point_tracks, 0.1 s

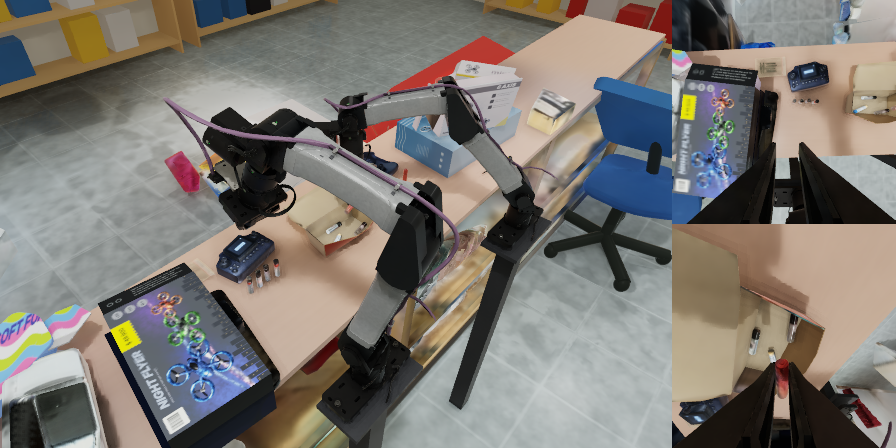R 44 -58 1215, 4 84 54, 90 21 -39, 12. L -165 -6 858, -31 47 82, 70 -47 54, 23. Camera 857, 0 -75 -66
0: (351.7, 159.5, 1.150)
1: (347.1, 200.4, 1.221)
2: (358.4, 202.8, 1.209)
10: (257.8, 185.6, 0.759)
11: (255.6, 215.4, 0.870)
12: (236.8, 226.4, 0.847)

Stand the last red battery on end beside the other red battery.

0: (358.3, 154.2, 1.132)
1: (351.7, 192.4, 1.214)
2: (359.1, 194.0, 1.210)
10: (257.9, 185.7, 0.759)
11: (255.5, 215.5, 0.870)
12: (236.9, 226.3, 0.847)
